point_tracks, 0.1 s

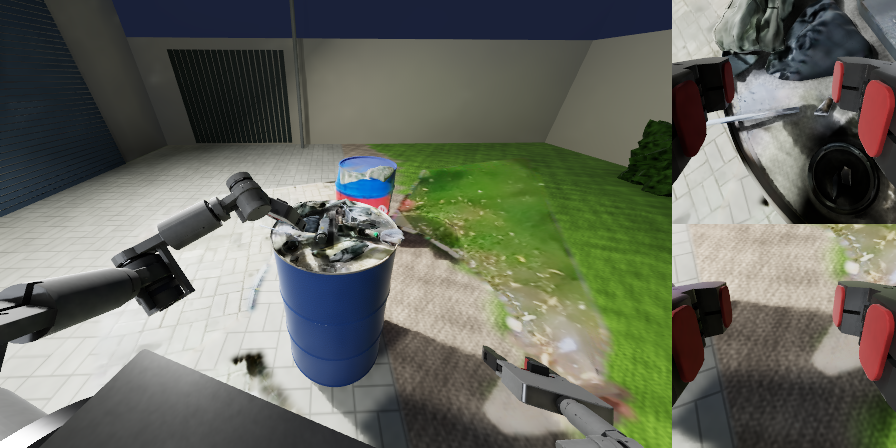R 591 463 787, 25 18 95, 95 16 -28, 106. L -202 -11 1005, 9 21 97, 89 42 -17, 106. Base. Head 18 33. Camera 1470, 0 -84 -54
0: (526.6, 373.7, 0.673)
1: (486.9, 352.8, 0.805)
2: (529.3, 364.5, 0.769)
10: (281.3, 214.9, 0.888)
11: (302.4, 227.7, 0.994)
12: (277.8, 215.5, 1.015)
base: (0.000, 0.000, 0.000)
head: (0.314, 0.574)

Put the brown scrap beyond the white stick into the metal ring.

0: (526.6, 373.7, 0.673)
1: (487.0, 352.8, 0.805)
2: (529.4, 364.5, 0.769)
10: (278.7, 210.0, 0.895)
11: (301.6, 223.8, 0.994)
12: (278.6, 211.2, 1.026)
base: (0.000, 0.000, 0.001)
head: (0.313, 0.574)
